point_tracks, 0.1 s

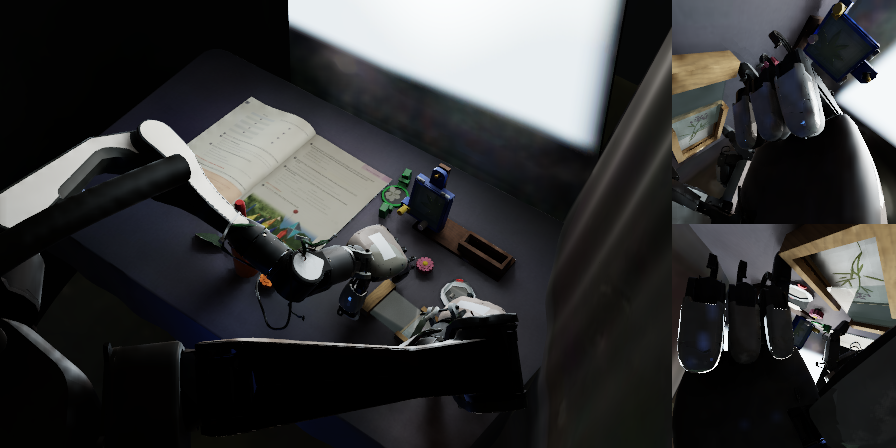R 206 227 1223, -20 46 86, -68 57 -46, 88, tips 17 128 75, 19 13 85, 9 71 10, 26 66 -2, 39 65 -17. L 67 121 1300, 30 79 53, 72 -56 42, 87, tips 34 -121 79, 29 -6 84, 25 -66 19, 40 -65 2, 52 -63 -12. Camera 1119, 0 -62 -79
0: (486.5, 335.9, 1.120)
1: (478.2, 338.6, 1.248)
2: (439.5, 380.9, 1.199)
3: (0.017, 0.128, 0.075)
4: (0.019, 0.013, 0.085)
5: (0.009, 0.071, 0.010)
6: (0.026, 0.066, -0.002)
7: (0.039, 0.065, -0.017)
10: (354.1, 239.1, 1.236)
11: (394.3, 274.1, 1.322)
12: (352.2, 310.0, 1.277)
13: (0.034, -0.121, 0.079)
14: (0.029, -0.006, 0.084)
15: (0.025, -0.066, 0.019)
16: (0.040, -0.065, 0.002)
17: (0.052, -0.063, -0.012)

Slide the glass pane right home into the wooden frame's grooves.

0: (499.1, 343.5, 1.107)
1: (491.7, 345.4, 1.236)
2: (451.7, 391.8, 1.183)
10: (347.5, 233.8, 1.239)
11: (385.6, 268.3, 1.330)
12: (343.5, 303.4, 1.285)
14: (0.030, -0.006, 0.084)
